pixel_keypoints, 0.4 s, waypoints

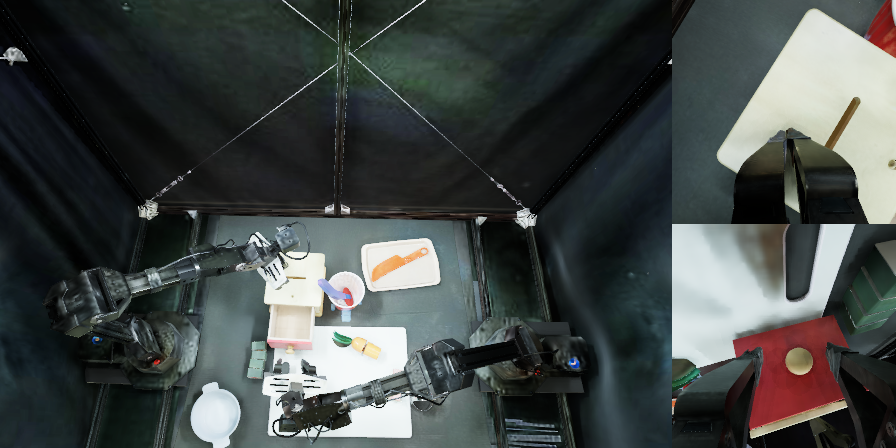R -115 360 1129, -19 -18 97, -97 -14 -22, 49. L -140 109 1181, 42 13 90, 52 78 -35, 0. Camera 1232, 1 -44 -90

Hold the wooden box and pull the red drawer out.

R460743494470708496441706494 L423559507450570506445558508
